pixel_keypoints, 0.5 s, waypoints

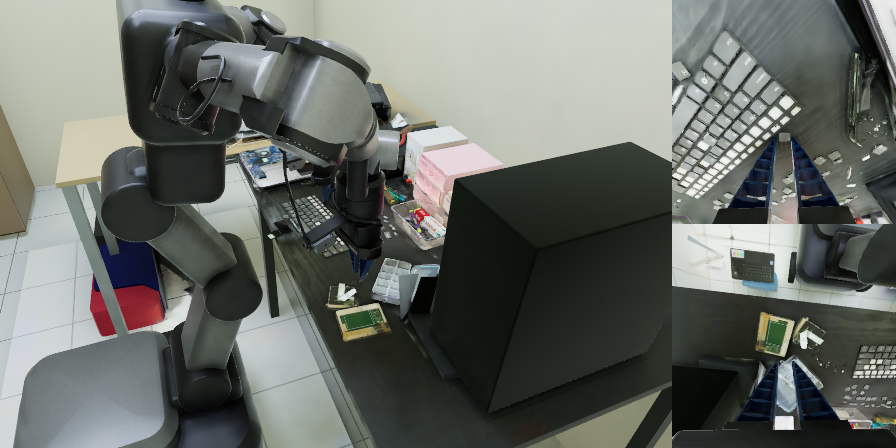R 48 94 989, 1 81 58, -49 -51 71, 19. L -23 -74 1414, 0 82 58, 26 -56 79, 20. Camera 774, 0 -81 -58

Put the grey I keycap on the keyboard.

R525497500530578498518560502 L492407501494458499491467504
